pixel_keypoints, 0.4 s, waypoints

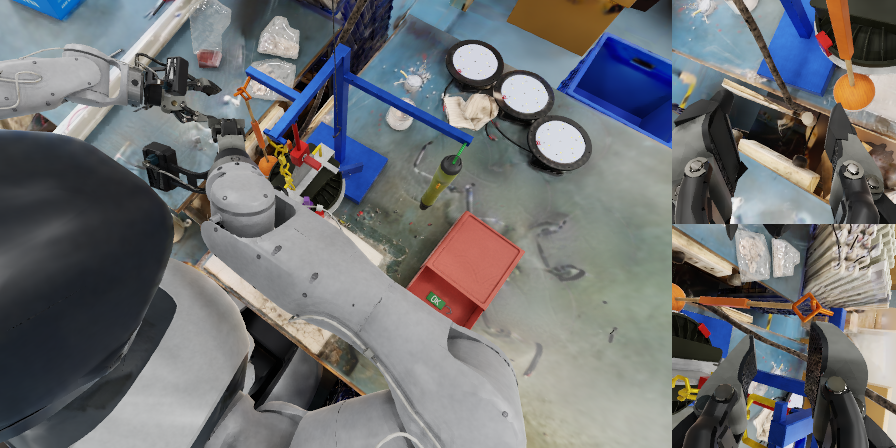R -194 -163 588, -33 -64 70, 15 -76 -63, 32. L -280 -276 782, 87 5 50, -9 99 5, 54. Camera 992, 0 -31 -95

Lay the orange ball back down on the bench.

R399415500392385502390338496 L345388598398383530389346534
